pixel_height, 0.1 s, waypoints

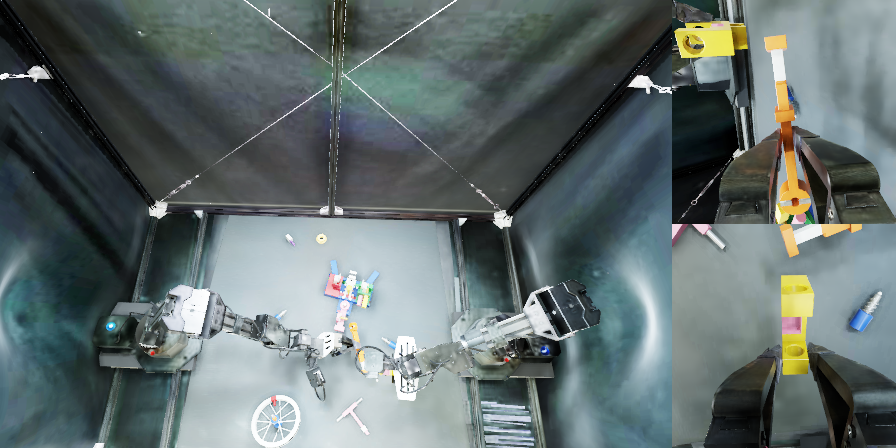R 194 1168 107, -17 99 0, 8 2 100, 17. L 90 1205 179, 92 39 -5, -40 92 -3, 7. Camera 1269, 2 90 43, 100 -3 0

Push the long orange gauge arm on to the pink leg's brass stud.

R404379071499515485483 L356346064500500500493
